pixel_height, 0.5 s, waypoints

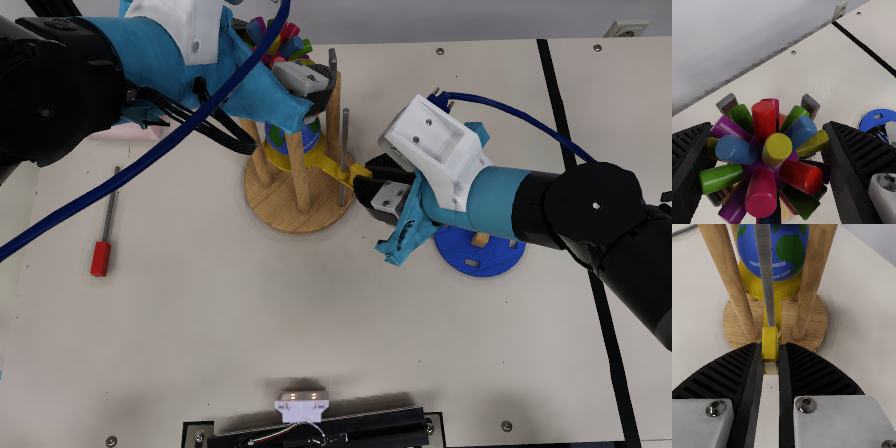R 41 473 220, -60 67 44, 59 0 81, 10. L -47 344 277, 44 66 61, 82 -1 -58, 68. Camera 622, 1 94 33, 100 -1 0

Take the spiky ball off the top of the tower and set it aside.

R370179148500500500490 L275034307501499500460
